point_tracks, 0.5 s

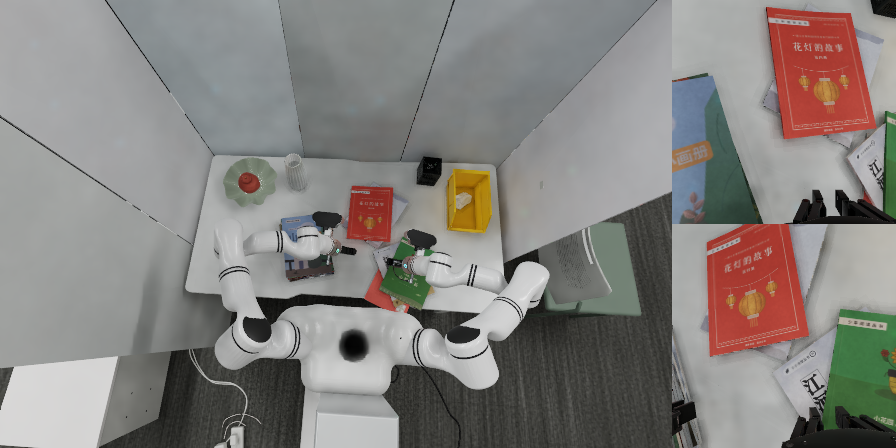R 206 144 1243, -22 9 97, 94 29 19, 19. L 45 99 1245, 37 17 91, 91 10 -39, 12. Camera 1310, 0 -30 -95
0: (407.6, 264.9, 1.126)
1: (388.5, 262.6, 1.239)
2: (398.4, 265.5, 1.246)
10: (336.1, 248.2, 1.136)
11: (352.8, 252.3, 1.239)
12: (344.4, 251.1, 1.252)

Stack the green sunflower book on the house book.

0: (445.5, 282.2, 1.135)
1: (425.2, 276.7, 1.251)
2: (434.3, 281.5, 1.256)
10: (378.6, 256.6, 1.142)
11: (390.4, 259.3, 1.248)
12: (382.1, 256.1, 1.260)
